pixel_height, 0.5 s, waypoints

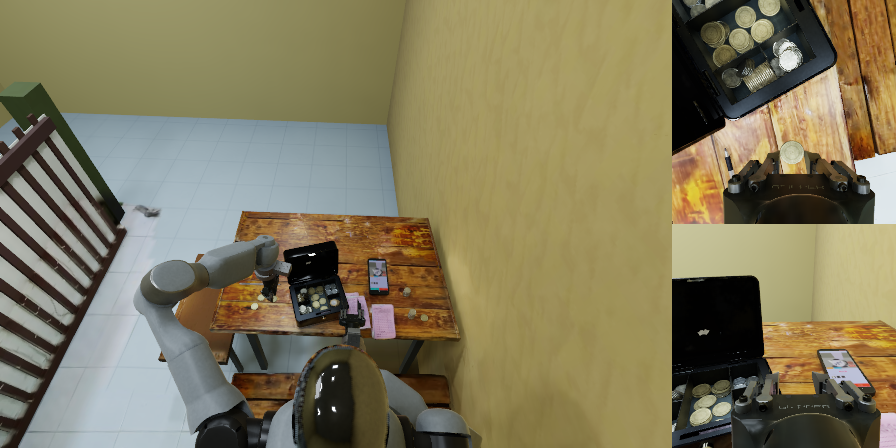R 89 1130 615, 4 30 95, 100 0 -4, 39. L -215 1163 641, 0 100 0, -24 0 -97, 29. Camera 1252, 2 75 66, 100 -3 0

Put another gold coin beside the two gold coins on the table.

R352300123501500500501 L266301051500492500471
